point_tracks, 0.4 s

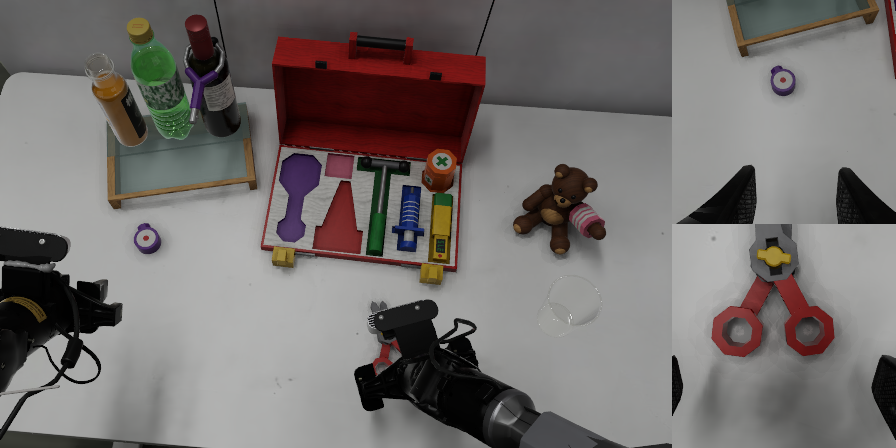R 96 193 893, -8 13 99, 96 -25 11, 97. L -292 72 770, 8 -18 98, 99 12 -6, 40. Camera 954, 0 -42 -91
0: (427.6, 377.4, 0.774)
1: (365.9, 380.9, 0.886)
2: (449.3, 356.4, 0.899)
10: (26.4, 319.5, 0.652)
11: (107.5, 290.1, 0.768)
12: (57.4, 283.3, 0.772)

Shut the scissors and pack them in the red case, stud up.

0: (423.8, 373.7, 0.790)
1: (363.2, 377.4, 0.902)
2: (445.4, 353.4, 0.916)
10: (26.5, 319.5, 0.652)
11: (107.9, 290.0, 0.768)
12: (57.4, 283.3, 0.772)
